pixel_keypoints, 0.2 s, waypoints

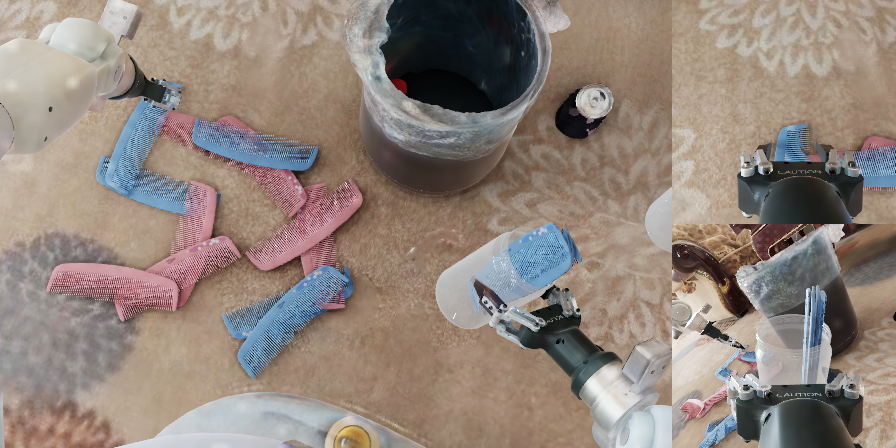R 211 64 1090, -53 -63 58, 81 -16 57, 86. L -278 -202 1311, 12 0 99, 93 36 -11, 65. Camera 1215, 0 -29 -96

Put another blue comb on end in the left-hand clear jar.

R722670500643580511678566490 L296291503350325503298295503
